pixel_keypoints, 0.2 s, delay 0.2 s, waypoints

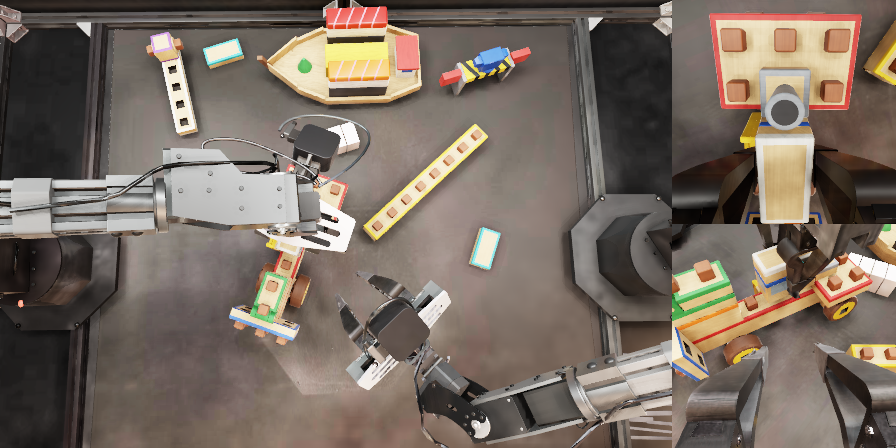R 21 88 561, -62 -53 58, 70 -71 10, 35. L -58 12 597, 0 12 99, 95 32 -4, 31. Camera 697, 0 -13 -99

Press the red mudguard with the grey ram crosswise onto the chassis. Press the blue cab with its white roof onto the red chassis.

R580689500501620500530573501 L451497508467516508454510506
